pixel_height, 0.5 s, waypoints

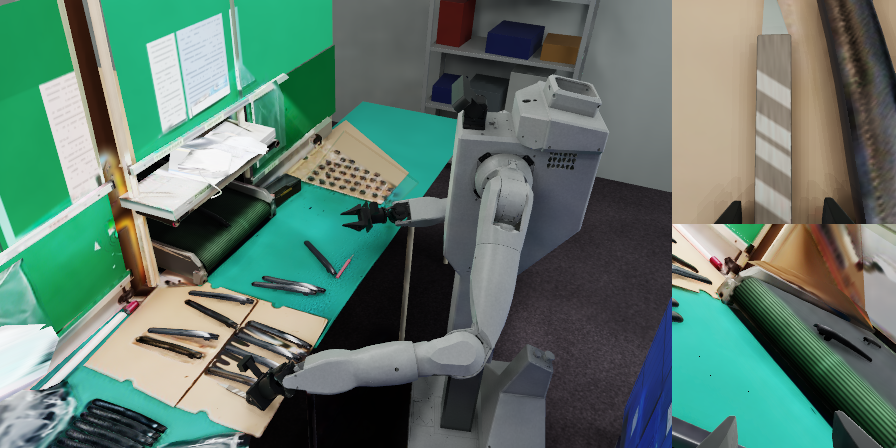R 32 1206 1793, -95 -7 -29, -19 -60 78, 40. L -230 1321 1085, -55 76 34, 53 0 85, 33. Base. Camera 1338, 0 56 83, 100 0 0

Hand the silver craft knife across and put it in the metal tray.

R345219132498501500499 L253396017499500500467 B500500500
